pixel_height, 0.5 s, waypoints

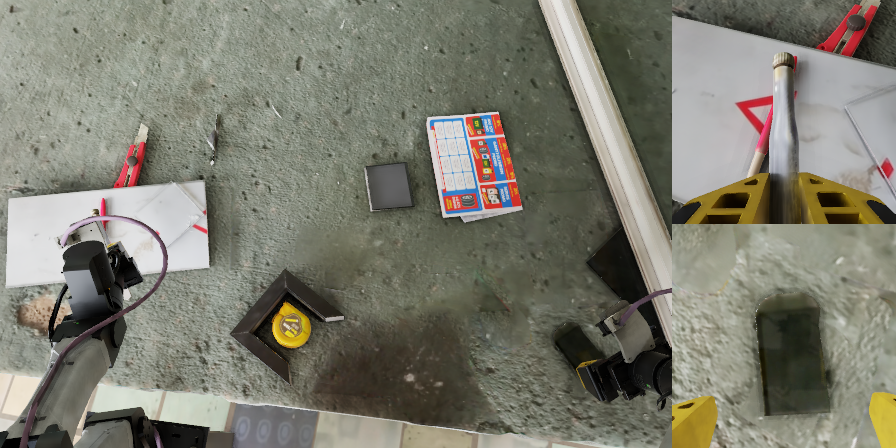R 437 967 115, -21 92 33, 88 3 48, 78. L -396 981 293, -30 65 70, 91 -2 40, 14. Camera 1053, 0 94 33, 100 0 0

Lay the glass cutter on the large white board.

R611355090506494500499 L049230074506452501486
